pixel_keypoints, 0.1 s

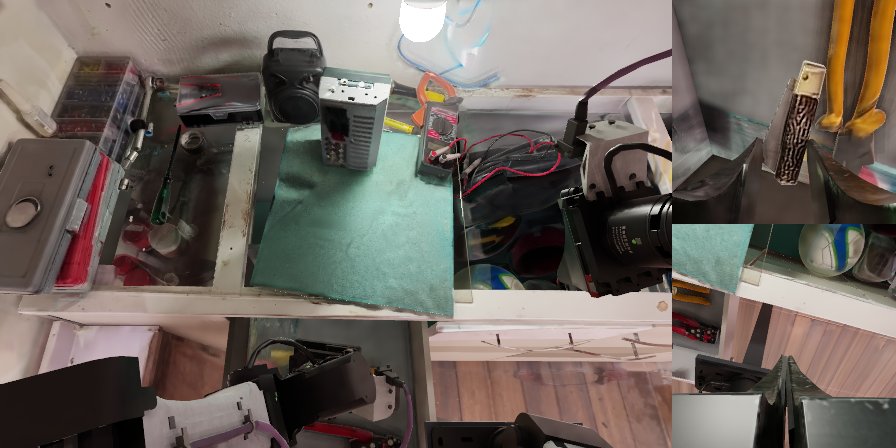R 255 51 409, -9 9 99, 97 -24 11, 0. L -25 220 611, 35 5 93, -3 100 -4, 35. Camera 568, 0 -41 -91

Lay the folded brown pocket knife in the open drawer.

R837576500 L456722557491691545492674541
